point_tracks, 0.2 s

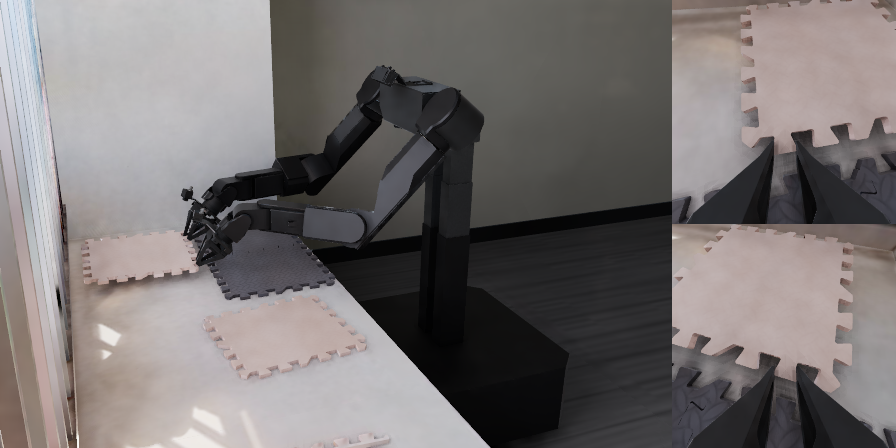R -432 32 2113, -60 78 -15, -58 -29 76, 24. L -368 98 1950, -71 69 12, -18 -35 92, 24. Base. Camera 801, 0 -94 -34
0: (214.6, 203.2, 2.131)
1: (192.2, 237.3, 2.096)
2: (185.9, 232.8, 2.130)
10: (231.0, 229.4, 1.935)
11: (200.2, 256.8, 1.970)
12: (200.3, 263.2, 1.930)
base: (0.000, 0.000, 0.000)

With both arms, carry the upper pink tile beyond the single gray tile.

0: (214.7, 205.7, 2.136)
1: (190.7, 238.6, 2.110)
2: (187.8, 236.6, 2.125)
10: (231.1, 232.3, 1.940)
11: (200.5, 261.5, 1.963)
12: (200.6, 264.4, 1.945)
